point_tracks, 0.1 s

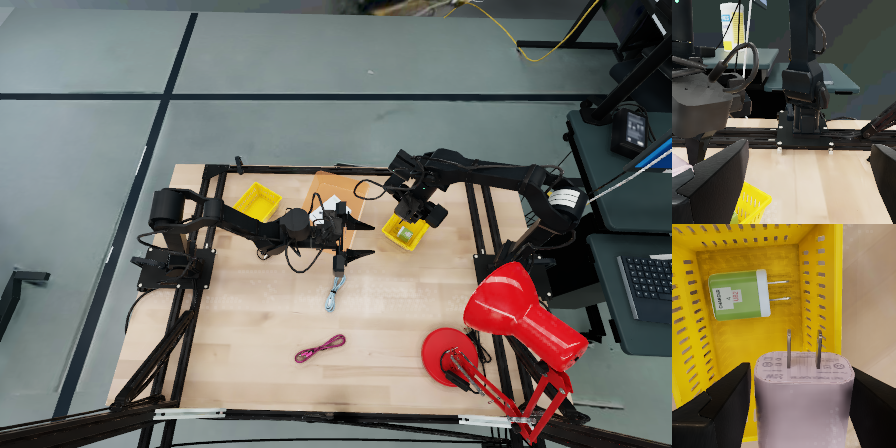R 214 -42 930, -9 37 92, -75 -63 18, 43. L 84 40 782, 100 4 -1, -4 90 -43, 59. Camera 928, 0 -42 -91
0: (421.6, 190.8, 0.819)
1: (416.0, 216.4, 0.924)
2: (399.4, 203.3, 0.936)
10: (321.8, 238.0, 0.783)
11: (369.5, 255.0, 0.765)
12: (369.4, 225.8, 0.799)

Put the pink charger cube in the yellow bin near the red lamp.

0: (425.0, 190.8, 0.822)
1: (421.9, 215.7, 0.926)
2: (407.3, 206.7, 0.938)
10: (321.8, 238.0, 0.783)
11: (369.5, 255.0, 0.765)
12: (369.4, 225.7, 0.799)
